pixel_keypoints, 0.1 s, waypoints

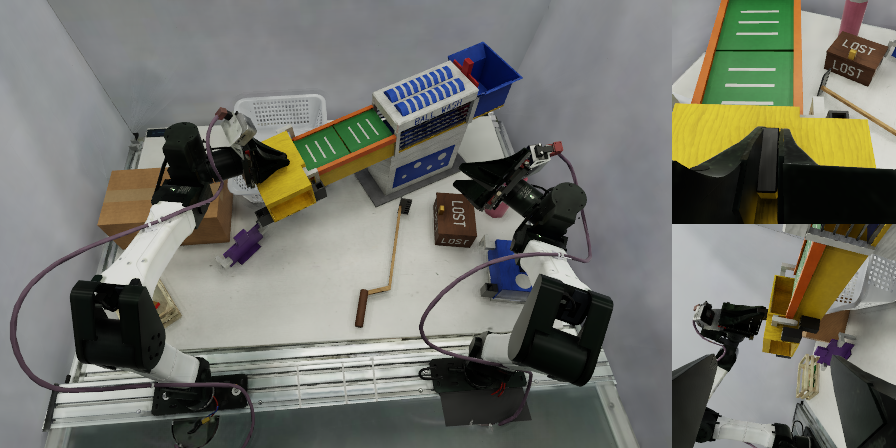R 263 -100 812, -70 -65 29, 13 28 95, 83. L -113 -137 820, 89 -35 28, 44 79 -43, 12. Camera 932, -1 -51 -86

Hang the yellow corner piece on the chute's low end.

R676484500632410496624442503 L391430510449408512445398506
